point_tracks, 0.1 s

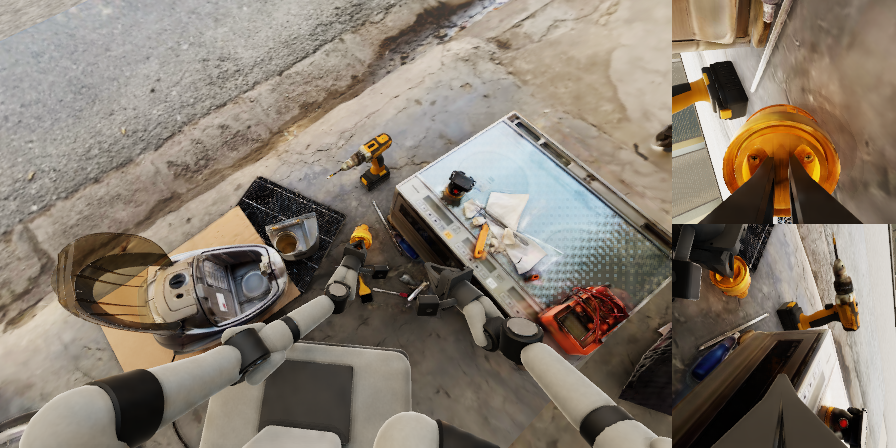R 226 102 705, -45 -49 74, -3 -83 -56, 0. L 80 63 950, 35 -57 74, -13 75 64, 9. Camera 956, -7 -39 -92
0: (469.1, 300.2, 0.616)
1: (429.0, 269.3, 0.711)
2: (430.3, 263.1, 0.700)
10: (349.1, 268.9, 0.861)
11: (359.9, 246.6, 0.959)
12: (361.5, 240.4, 0.941)

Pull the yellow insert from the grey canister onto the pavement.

10: (350.0, 268.8, 0.859)
11: (361.2, 245.6, 0.954)
12: (362.3, 241.2, 0.942)
